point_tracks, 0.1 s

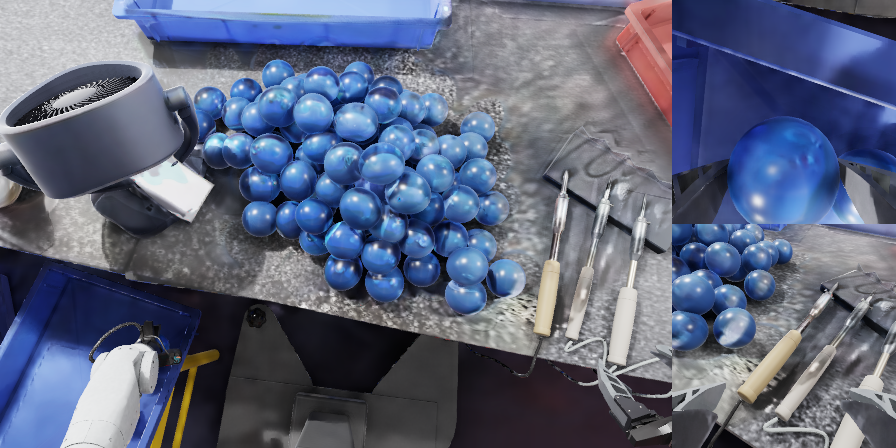R 410 193 596, -21 -57 79, 96 -28 6, 79. L -442 301 1046, -21 10 97, -3 99 -11, 63. Camera 765, 0 -29 -96
0: (710.3, 448.7, 0.501)
1: (599.4, 373.6, 0.593)
2: (665.2, 352.7, 0.598)
10: (142.8, 357.6, 0.930)
11: (153.0, 365.3, 1.042)
12: (155.5, 330.2, 1.051)

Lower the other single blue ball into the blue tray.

10: (143.8, 357.4, 0.935)
11: (154.0, 361.4, 1.048)
12: (155.9, 333.9, 1.055)
